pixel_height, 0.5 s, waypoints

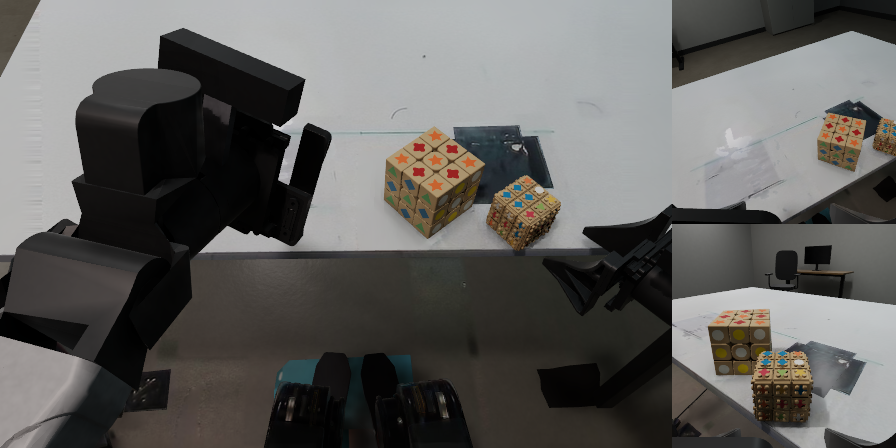R 287 590 387, -60 7 80, 80 0 60, 73. L -65 393 344, 36 37 86, 90 13 -43, 73. Camera 629, -1 81 59, 100 1 0

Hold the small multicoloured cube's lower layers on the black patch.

R568253029498501501500 L275181220496501501500
